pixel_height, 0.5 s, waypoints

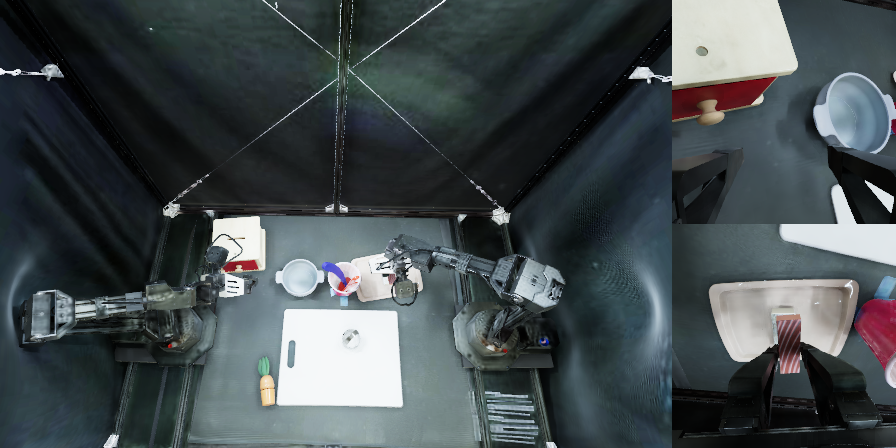R 195 1120 388, 1 100 -1, -98 1 -19, 23. L -246 1100 352, 46 75 47, 89 -41 -21, 62. Camera 1212, 2 90 44, 100 -2 0

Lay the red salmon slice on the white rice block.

R389265092501500501477 L247280111500500500500
